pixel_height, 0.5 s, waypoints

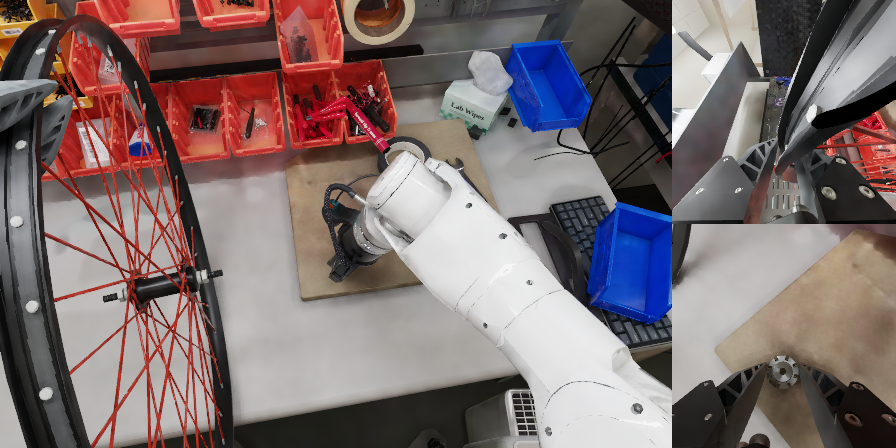R 20 722 337, -29 94 18, 55 1 84, 37. L -184 205 207, 58 -1 82, 0 100 1, 13. Camera 771, 0 87 49, 100 0 0

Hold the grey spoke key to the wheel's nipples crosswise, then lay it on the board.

R347260038501500499463 L046101562499500501487
